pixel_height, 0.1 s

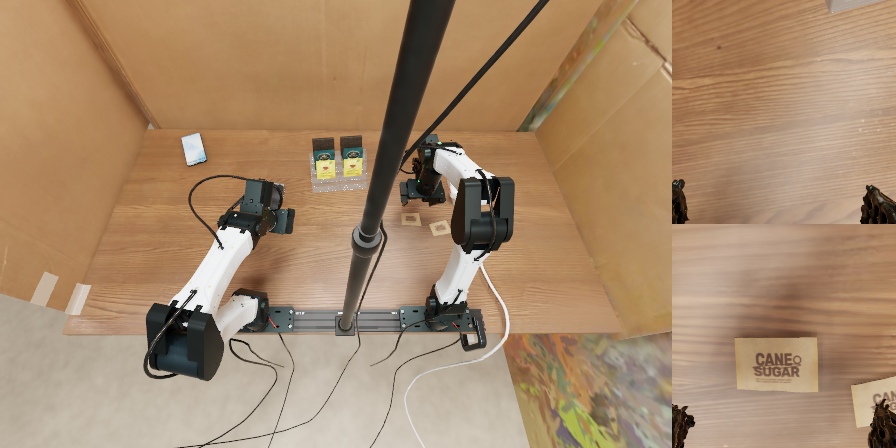R 270 812 527, 3 100 4, 100 -3 -1, 77. L -165 747 434, 9 82 57, 99 0 -17, 76. Camera 899, 1 88 48, 100 -1 0

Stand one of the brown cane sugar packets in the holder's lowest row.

R416207070495502500501 L276216152500500500501
